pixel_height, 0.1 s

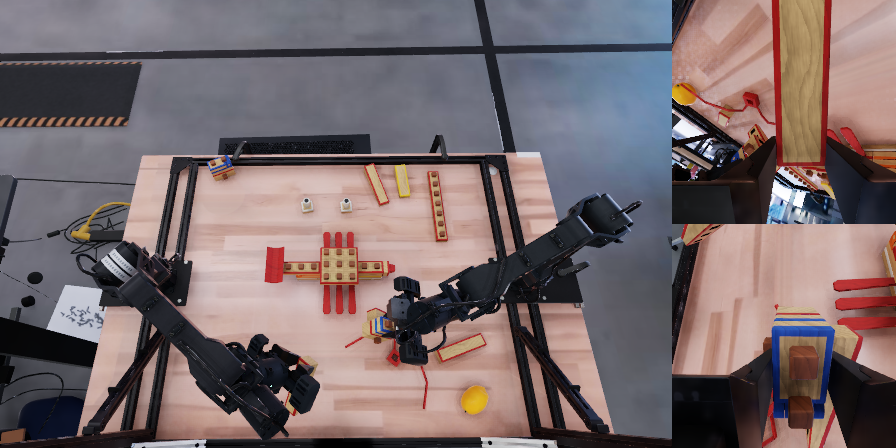R 111 886 159, -62 78 -9, 0 12 99, 31. L -66 872 81, 58 78 23, -73 36 58, 31. Camera 1024, 0 91 42, 100 0 0

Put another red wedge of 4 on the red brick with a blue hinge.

R386328140497509500469 L309361158499493494469
